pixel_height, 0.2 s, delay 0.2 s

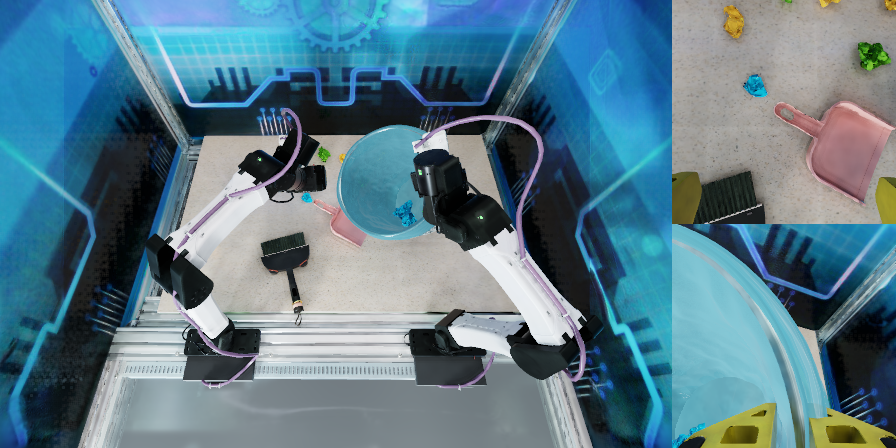R 222 562 475, 24 36 90, 90 -44 -6, 8. L -90 698 532, 12 81 57, 99 -14 -1, 76. Camera 967, 0 87 50, 100 1 0

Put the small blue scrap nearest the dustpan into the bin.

R440163405500500500492 L301184202489467506501
